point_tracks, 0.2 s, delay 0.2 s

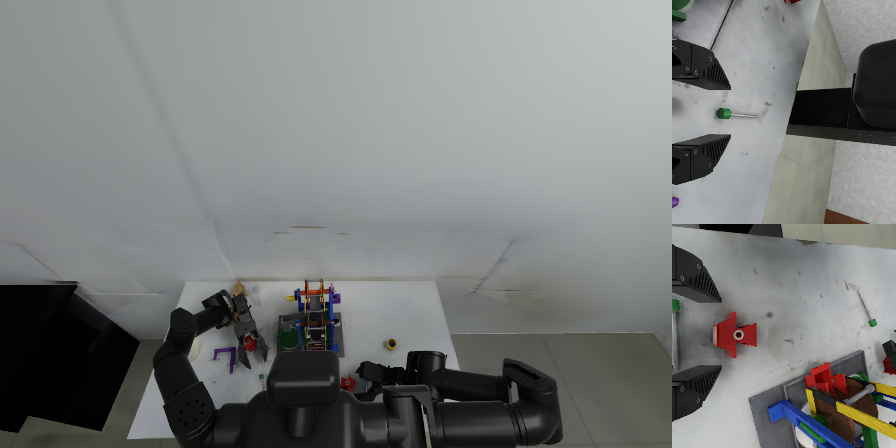R 80 590 1056, -53 50 68, 17 -73 66, 71. L -303 534 1102, 37 92 -15, -90 31 -32, 52. Camera 1232, 2 -67 -74
0: (378.4, 379.9, 0.974)
1: (356.2, 398.0, 1.026)
2: (359.2, 370.8, 1.086)
10: (247.2, 332.5, 1.119)
11: (247.9, 367.2, 1.090)
12: (266.3, 358.6, 1.113)

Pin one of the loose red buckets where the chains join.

0: (378.5, 379.9, 0.974)
1: (356.2, 398.0, 1.026)
2: (359.3, 370.5, 1.087)
10: (247.0, 332.4, 1.121)
11: (247.2, 367.0, 1.094)
12: (265.8, 358.7, 1.115)
